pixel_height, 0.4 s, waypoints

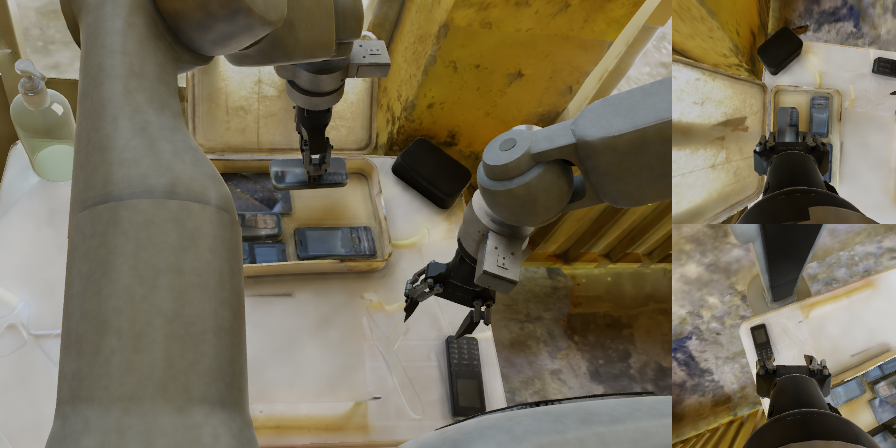R 289 791 353, -5 99 -16, -96 -1 27, 71. L 114 789 593, 12 99 2, 20 -1 -98, 51. Camera 861, 16 83 53, 98 -19 0

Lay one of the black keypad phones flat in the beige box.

R458346067501484499501 L331170067501504500488
